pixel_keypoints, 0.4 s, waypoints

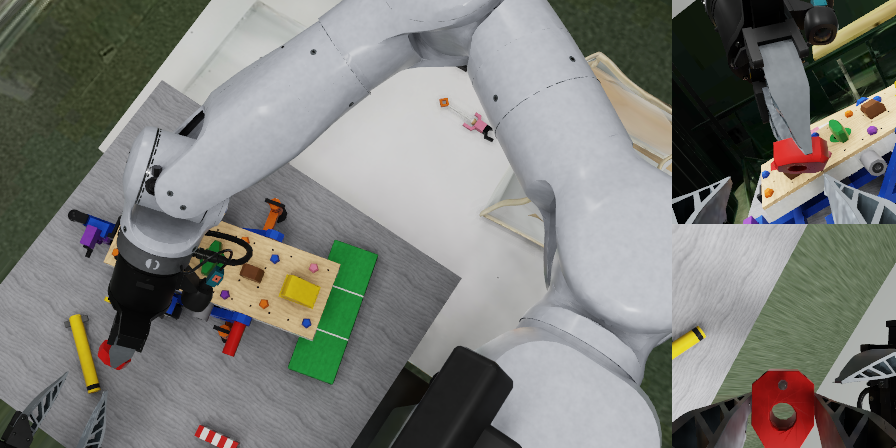R -244 142 902, -39 77 50, 7 57 -82, 28. L -280 182 885, 37 -87 33, 77 49 41, 46. Camera 1240, 0 -23 -97

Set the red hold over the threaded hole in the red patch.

R304558500273671482271689507 L194883501277765502219726500
